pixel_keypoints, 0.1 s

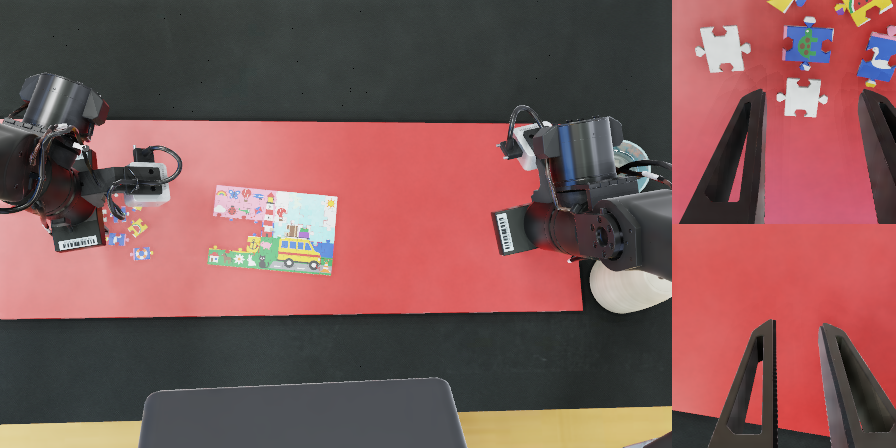R 211 -5 803, -14 -4 99, 96 -23 12, 20. L -278 -13 812, 1 16 99, 16 97 -16, 38. Camera 852, 8 -19 -98

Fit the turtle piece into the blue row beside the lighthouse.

R715515501655508501684499500 L232450511271522508269446510
